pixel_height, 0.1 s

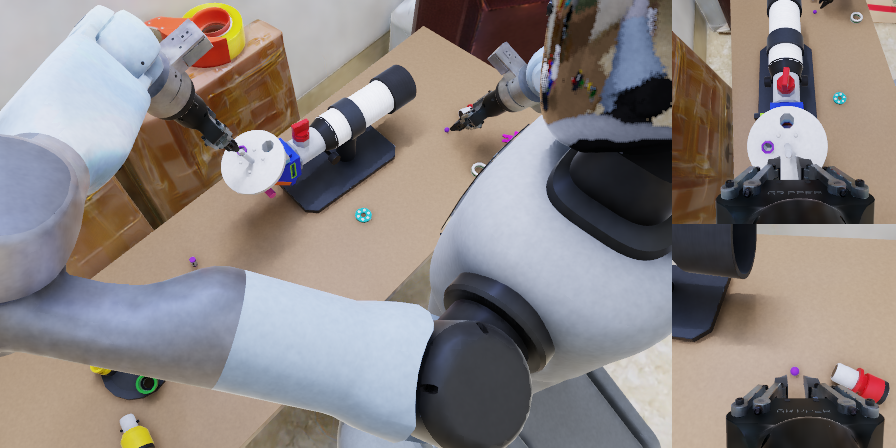R 269 921 807, -38 86 33, 65 0 76, 19. L -173 702 574, 28 92 29, 64 5 -77, 19. Camera 1415, 0 86 51, 100 0 0

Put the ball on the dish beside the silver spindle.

R455126490500501500499 L233144713500500500499
